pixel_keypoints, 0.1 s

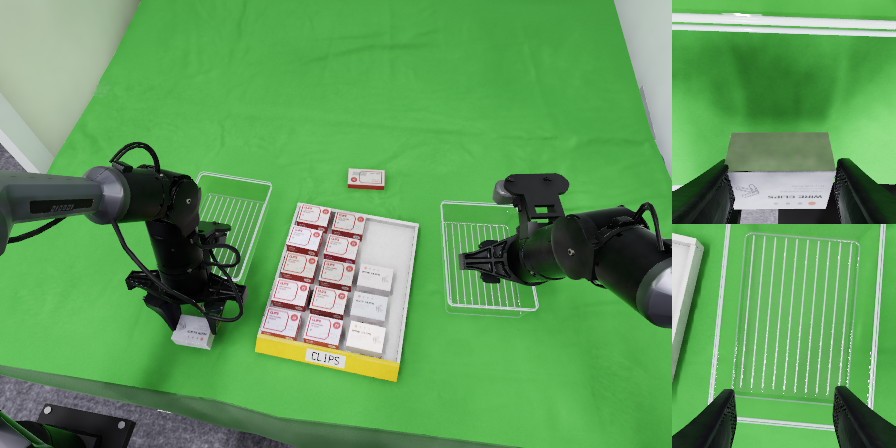R 232 54 626, -4 17 98, 100 -3 4, 50. L -205 142 660, -4 79 61, 99 12 -10, 51. Camera 689, 0 -52 -85

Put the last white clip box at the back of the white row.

R709545500644559500689557500 L337532445375635452332624453
